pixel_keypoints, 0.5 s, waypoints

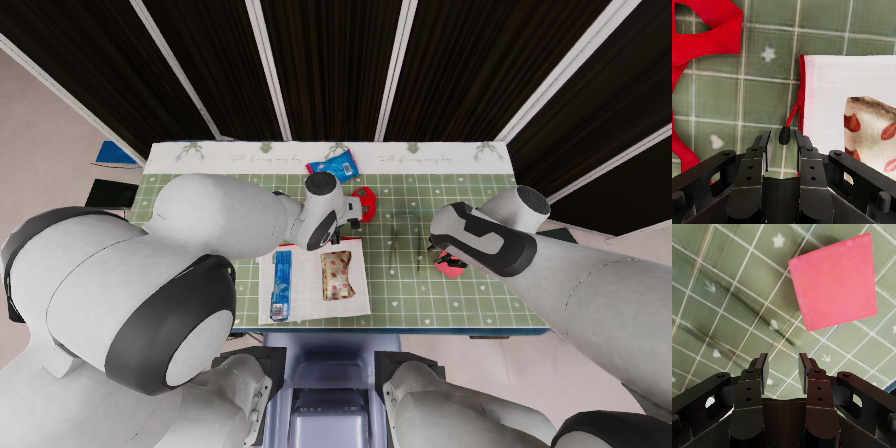R 295 89 769, -21 41 89, 54 80 -25, 29. L 0 28 874, 10 36 93, 9 92 -37, 22. Camera 855, 0 -37 -93

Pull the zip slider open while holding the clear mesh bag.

R594522519562533505566552502 L496492500501523498499502502
